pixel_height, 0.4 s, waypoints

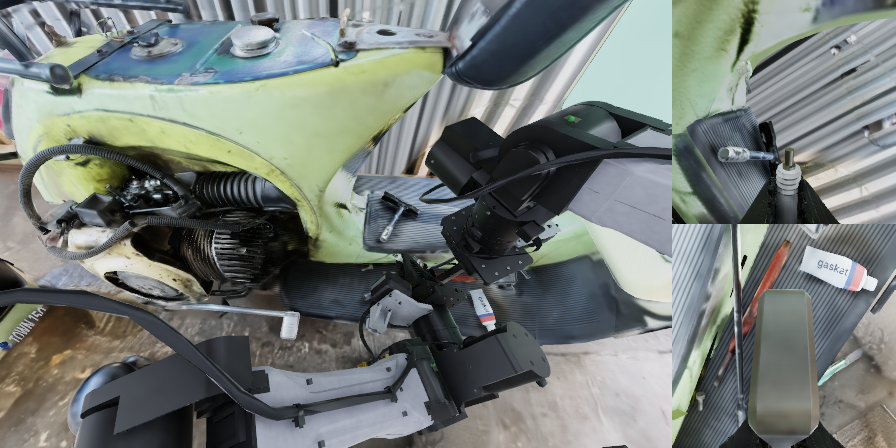R 207 377 215, 18 97 17, 38 9 -92, 11. L 112 392 225, -21 4 98, 54 -83 15, 11. Camera 553, 0 79 61, 100 0 0

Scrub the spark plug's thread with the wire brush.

R467264175498499501489 L405265149497500505489
